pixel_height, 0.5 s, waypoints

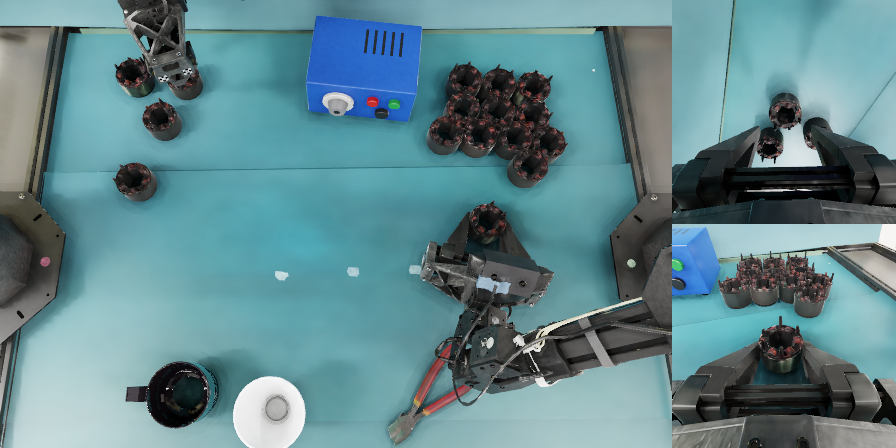R 206 660 189, 23 30 93, 97 -1 -24, 44. L -220 604 413, 1 100 1, 33 0 -94, 63. Camera 677, 0 96 28, 100 0 0

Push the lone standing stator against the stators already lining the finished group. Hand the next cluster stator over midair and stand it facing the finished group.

R485225017501499500516 L182069046499501499501
